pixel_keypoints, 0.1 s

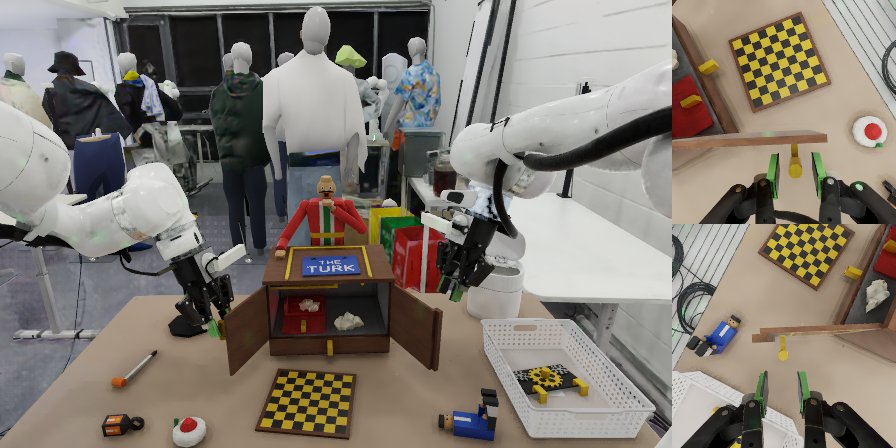R 233 139 874, -34 93 12, -47 -28 84, 34. L -233 210 868, 38 91 14, -41 30 -86, 35. Camera 623, -1 -94 -33

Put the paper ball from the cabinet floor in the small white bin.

R635520500623610497603592503 L356557495373645498389628493
